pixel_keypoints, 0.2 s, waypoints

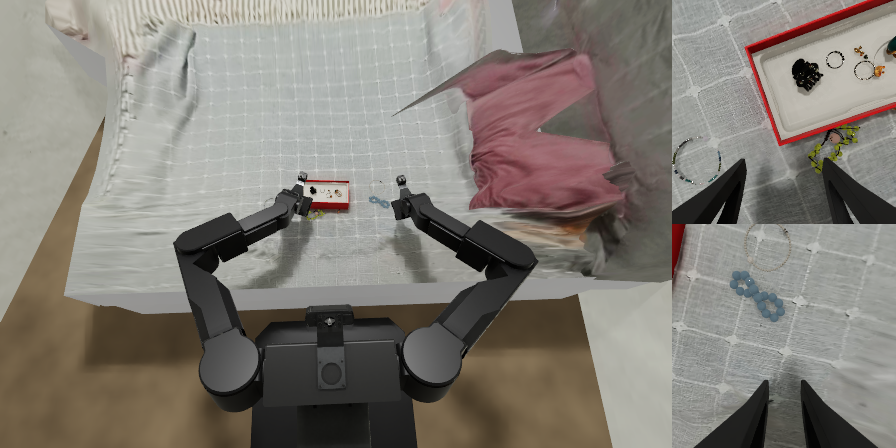R 228 -51 1250, -11 5 99, 96 -27 12, 25. L -131 -77 1276, 10 -6 99, 94 34 -8, 58. Camera 1235, 1 -38 -93

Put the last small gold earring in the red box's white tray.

R575473500557481499571475500 L468480496485480494468470495
